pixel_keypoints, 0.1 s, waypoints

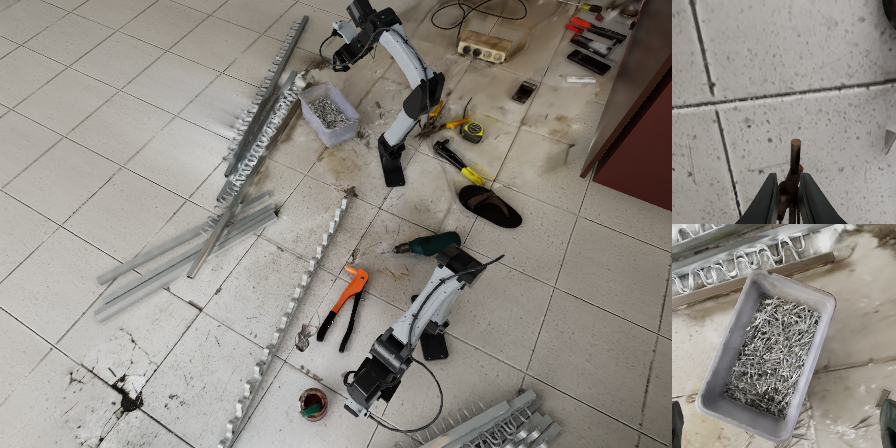R 30 -544 1483, -45 14 88, 62 -66 42, 97. L 89 428 1140, -12 63 77, -81 -50 29, 12. Camera 1282, 0 -53 -85

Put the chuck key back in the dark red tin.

R527230501497272499520243502 L547710488529739480536748481
